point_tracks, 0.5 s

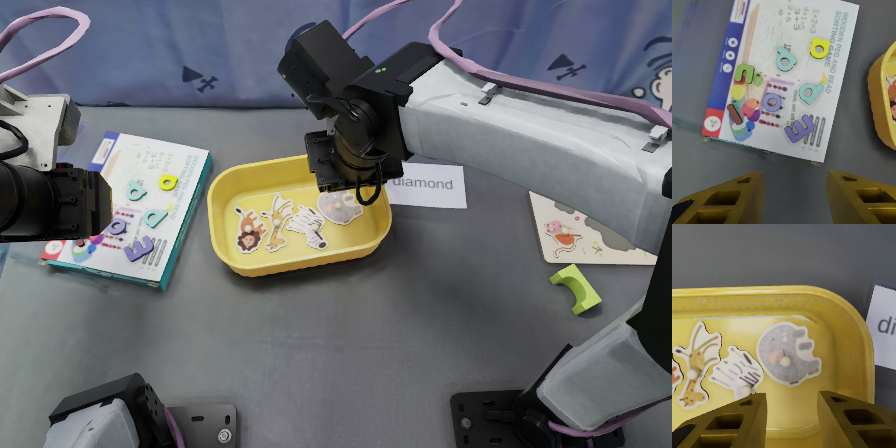R 11 -67 607, -12 11 99, 98 -17 13, 25. L -268 -17 487, -5 2 100, 100 -4 5, 32. Camera 625, 3 -44 -90
0: (359.7, 146.7, 0.489)
1: (327.0, 174.7, 0.604)
2: (361.4, 169.2, 0.610)
10: (-2.2, 198.4, 0.367)
11: (101.5, 206.3, 0.488)
12: (49.3, 208.3, 0.485)

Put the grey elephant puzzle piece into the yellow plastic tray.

0: (402.8, 138.1, 0.445)
1: (360.3, 171.9, 0.561)
2: (397.6, 165.6, 0.566)
10: (-2.4, 198.4, 0.367)
11: (101.6, 206.3, 0.488)
12: (49.2, 208.4, 0.485)
